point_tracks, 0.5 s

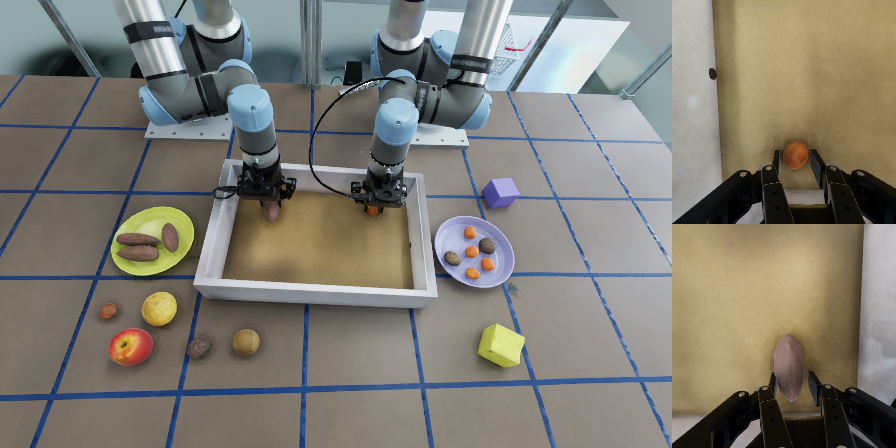R -169 -57 810, -6 50 86, -100 -6 -4, 43. L 99 -43 822, -6 50 86, -100 -6 -3, 39. Camera 708, 6 -50 -86
0: (265.2, 172.5, 0.707)
1: (283.5, 202.8, 0.812)
2: (259.2, 201.3, 0.809)
10: (381.8, 179.4, 0.719)
11: (362.3, 207.0, 0.821)
12: (384.6, 208.4, 0.823)

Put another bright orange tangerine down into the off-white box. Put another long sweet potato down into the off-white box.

0: (231.0, 138.9, 0.593)
1: (257.4, 178.8, 0.698)
2: (229.1, 177.7, 0.695)
10: (416.5, 151.7, 0.608)
11: (389.1, 189.1, 0.708)
12: (414.4, 187.8, 0.714)
